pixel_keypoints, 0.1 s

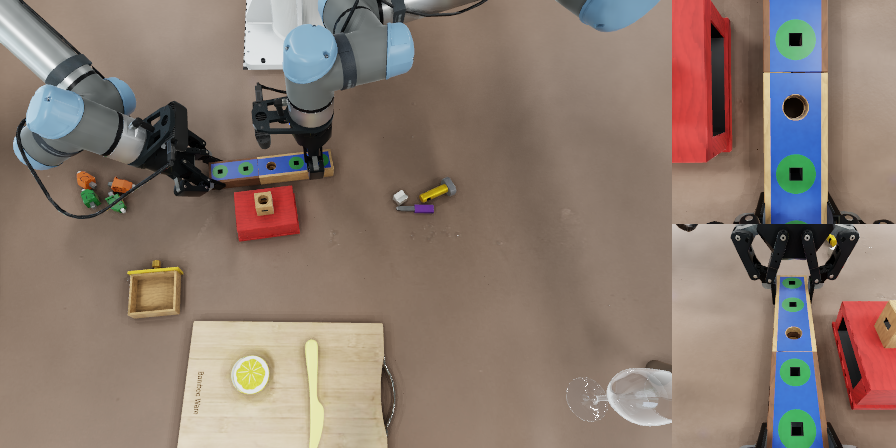R -233 -98 887, 61 22 76, 15 91 -38, 49. L -48 -121 907, -3 39 92, -15 -91 38, 49. Camera 803, 4 -39 -92

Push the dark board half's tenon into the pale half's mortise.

R329395494382417486383435503 L476358493475401486478419503
